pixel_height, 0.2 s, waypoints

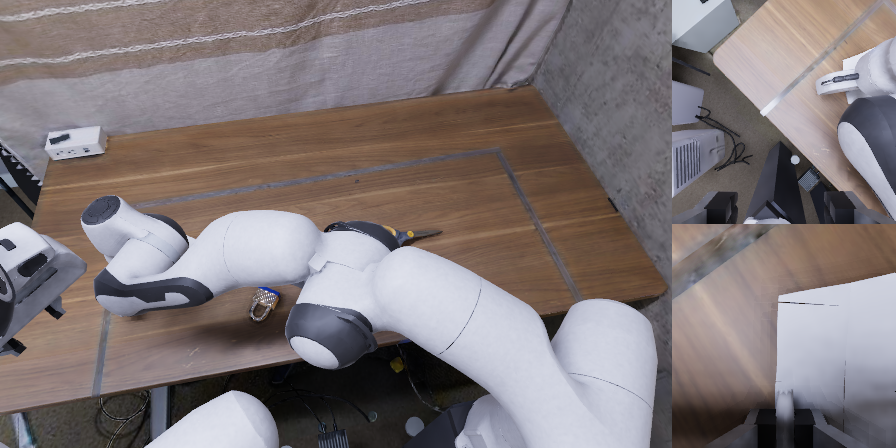R -411 877 411, -2 100 -4, 42 4 91, 8. L -408 557 197, 0 100 0, 56 0 83, 48. Camera 889, 0 84 55, 100 0 0

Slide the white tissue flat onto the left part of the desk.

R155282016504498497522 L036328332501499500501
